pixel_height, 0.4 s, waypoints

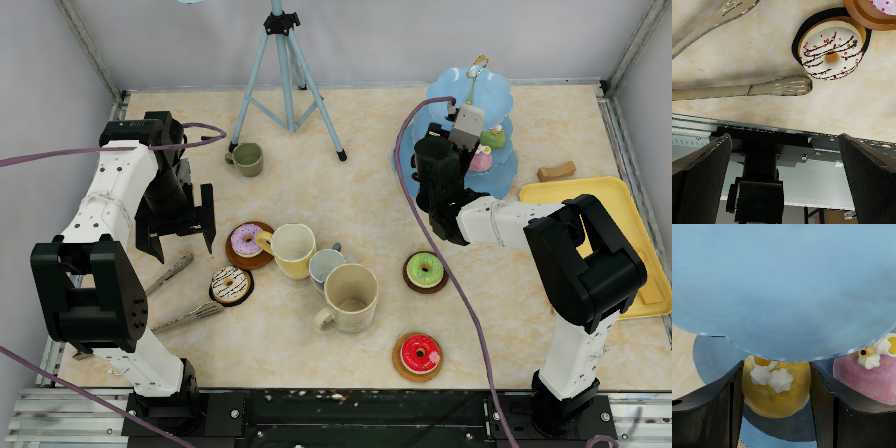R 175 840 641, 28 24 93, 93 15 -32, 44. L -293 834 425, 0 100 -6, 98 1 20, 79. Camera 979, -3 87 49, 100 4 0

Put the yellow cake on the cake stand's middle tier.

R444148135499499500511 L186251144500500500501
